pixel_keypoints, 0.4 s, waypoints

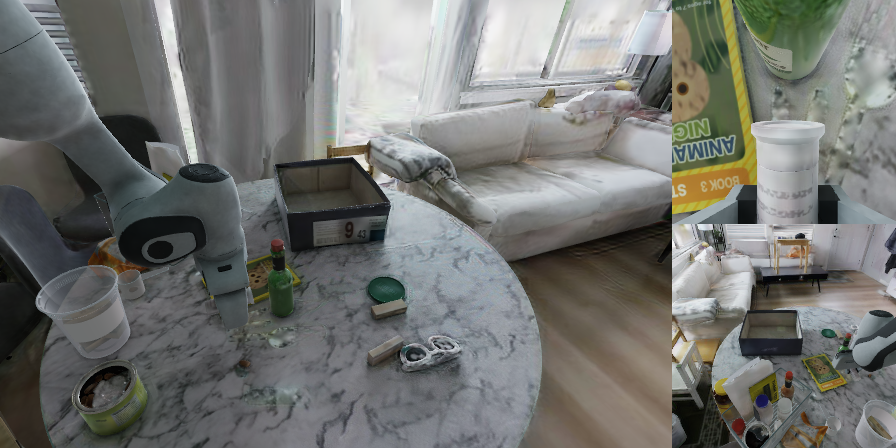R -206 152 676, -4 81 59, 40 55 -73, 28. Camera 568, 3 -83 -56

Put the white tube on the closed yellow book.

R390526593396584575399604583
